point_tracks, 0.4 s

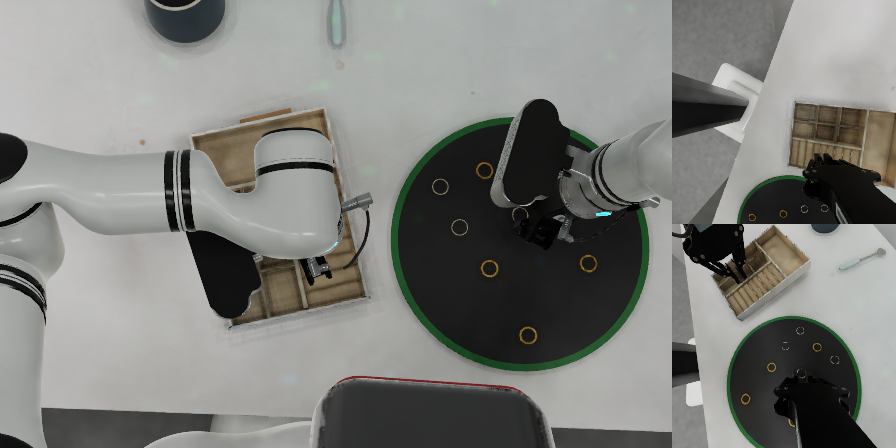R 211 -8 1051, -20 17 97, 37 -90 24, 18. L -25 25 1011, 8 17 98, -34 -92 19, 10. Camera 1067, 0 -20 -98
0: (577.9, 194.2, 0.936)
1: (523.7, 232.1, 1.047)
2: (534.9, 200.6, 1.056)
10: (298.2, 228.6, 0.893)
11: (306.9, 234.5, 1.014)
12: (316.6, 261.4, 1.008)

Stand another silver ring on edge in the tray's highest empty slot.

0: (550.0, 239.6, 0.927)
1: (486.2, 267.8, 1.035)
2: (495.6, 239.2, 1.043)
10: (289.6, 231.5, 0.885)
11: (310.1, 249.7, 1.004)
12: (322.8, 274.6, 0.994)
